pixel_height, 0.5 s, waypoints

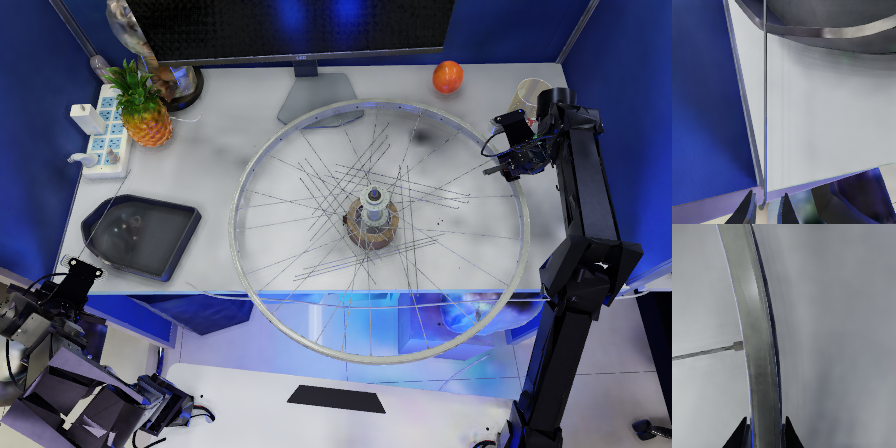R 341 816 486, -10 96 27, 94 0 34, 13. L -558 834 242, -41 63 66, 69 69 -23, 11. Camera 886, -2 91 41, 100 2 0

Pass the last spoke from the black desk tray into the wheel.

R507171071500500500487 L066280041500499500499
